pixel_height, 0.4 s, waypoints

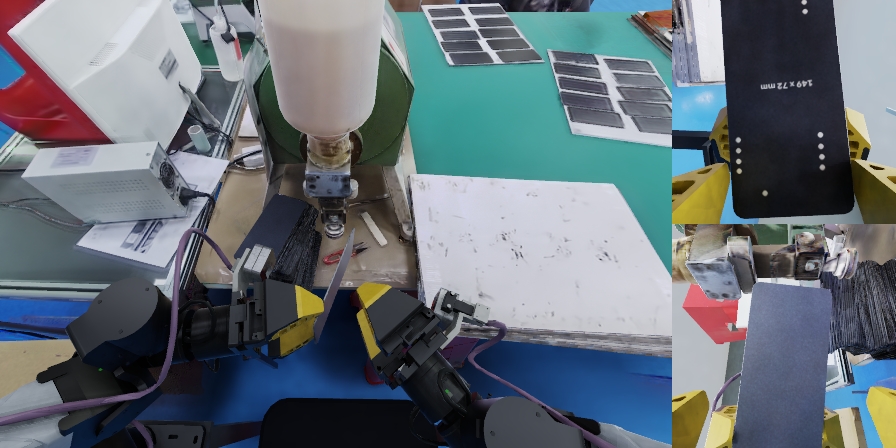R 36 364 109, -62 4 78, 5 100 -1, 94. L -31 358 96, 99 6 16, 6 -100 3, 71. Camera 561, -1 84 54, 100 1 0

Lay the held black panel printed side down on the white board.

R364304208500498502500 L314316209503499497493
